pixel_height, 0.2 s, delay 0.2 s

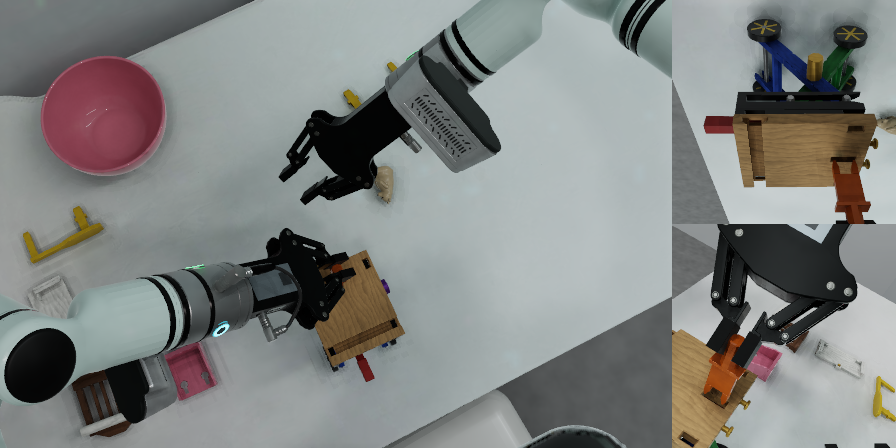R -34 775 232, -71 60 -38, -67 -40 62, 25. L 2 747 137, 64 71 29, -41 0 91, 9. Camera 949, 0 97 23, 100 0 0

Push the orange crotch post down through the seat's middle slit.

R302181174500500500499 L339270195500500500491
